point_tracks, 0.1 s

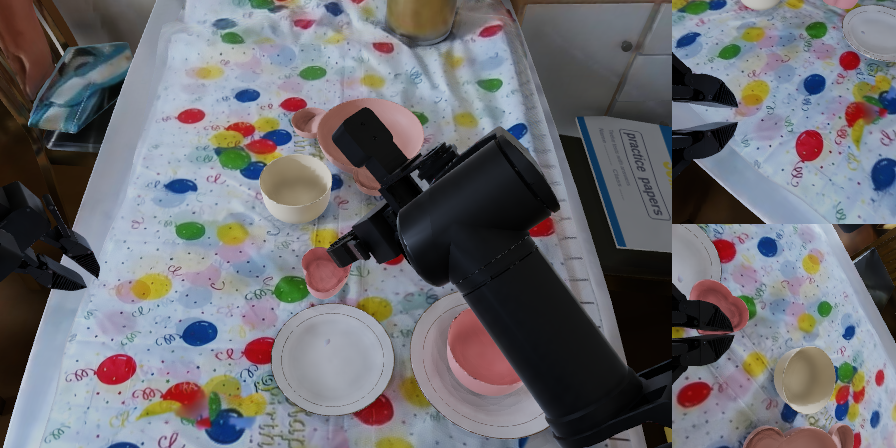R 6 36 786, -51 31 81, 60 -54 59, 3. L -321 61 765, 38 50 78, -75 66 -6, 16. Camera 699, 0 -64 -77
0: (394.4, 223.4, 0.689)
1: (335.1, 256.9, 0.779)
2: (345.7, 246.9, 0.792)
10: (5.9, 224.6, 0.672)
11: (71.1, 281.8, 0.764)
12: (93.3, 262.6, 0.766)

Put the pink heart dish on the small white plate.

0: (396.7, 233.0, 0.682)
1: (336.7, 266.2, 0.772)
2: (345.7, 257.0, 0.784)
10: (5.8, 224.4, 0.672)
11: (70.8, 281.9, 0.764)
12: (93.5, 262.2, 0.766)
